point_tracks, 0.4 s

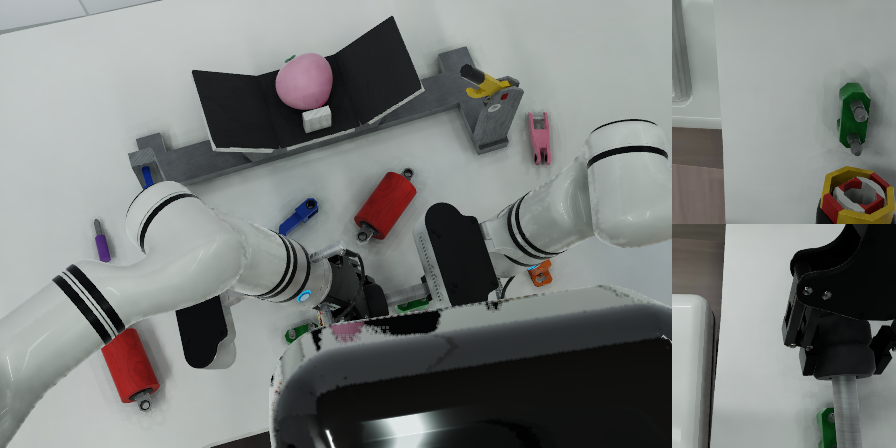R 107 66 905, -33 32 89, -28 -93 23, 14. L 35 84 895, 46 24 85, -28 -87 40, 42. Camera 922, 0 -37 -93
0: (491.1, 253.1, 0.799)
1: (440.8, 300.2, 0.901)
2: (431.3, 270.5, 0.909)
10: (313.7, 282.3, 0.793)
11: (360.2, 276.8, 0.907)
12: (377.7, 330.3, 0.882)

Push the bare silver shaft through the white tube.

0: (476.7, 256.5, 0.794)
1: (423.8, 298.0, 0.898)
2: (418.2, 280.1, 0.902)
10: (321.5, 279.1, 0.789)
11: (376.4, 290.1, 0.894)
12: (382.1, 307.3, 0.886)
